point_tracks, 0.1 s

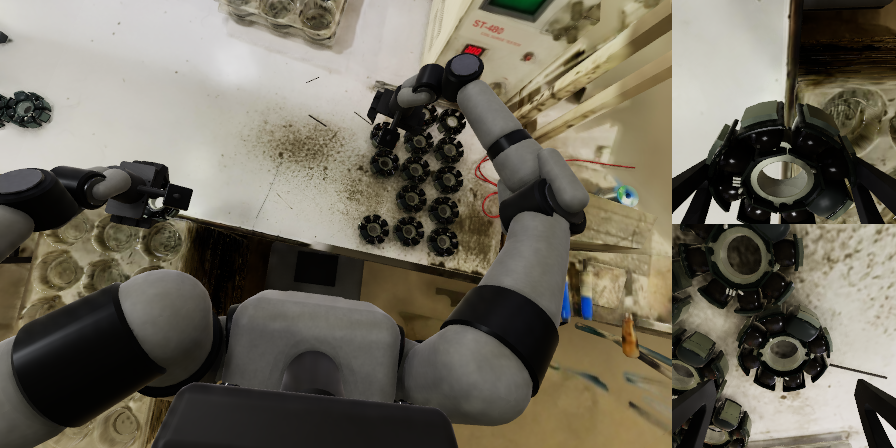R 145 -261 718, -8 16 98, -92 -38 -2, 89. L -385 -49 582, -7 17 98, -16 97 -18, 83. Base. Camera 742, 8 -14 -99
0: (405.0, 99.4, 0.599)
1: (408.7, 134.6, 0.718)
2: (371.3, 119.0, 0.717)
10: (118.7, 184.0, 0.464)
11: (152.4, 224.5, 0.572)
12: (165.7, 179.4, 0.591)
base: (0.000, 0.000, 0.000)

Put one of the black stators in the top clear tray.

0: (403.7, 102.4, 0.610)
1: (407.6, 136.7, 0.729)
2: (370.7, 121.2, 0.727)
10: (92.3, 204.8, 0.452)
11: (134.1, 232.1, 0.564)
12: (142.5, 204.1, 0.575)
base: (0.000, 0.000, 0.001)
